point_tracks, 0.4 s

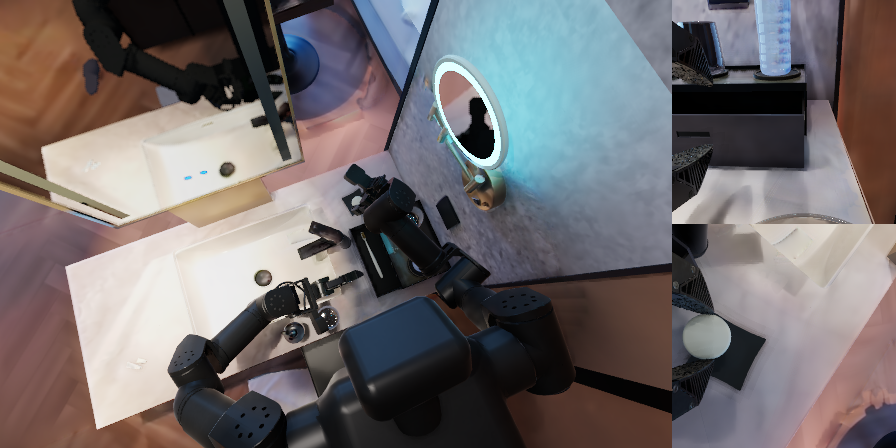R 80 -76 1157, -29 5 96, 54 -82 20, 42. L 76 171 1114, 86 -24 44, -35 35 87, 56. Camera 1207, 0 -23 -97
0: (372.2, 198.1, 1.043)
1: (354.1, 209.5, 1.151)
2: (363.5, 195.1, 1.164)
10: (327.5, 286.3, 1.061)
11: (354.2, 277.1, 1.147)
12: (363.4, 272.3, 1.081)

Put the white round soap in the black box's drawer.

0: (372.5, 197.8, 1.039)
1: (355.2, 207.5, 1.149)
2: (362.7, 196.0, 1.158)
10: (327.5, 286.2, 1.060)
11: (354.3, 277.0, 1.147)
12: (363.5, 272.2, 1.081)
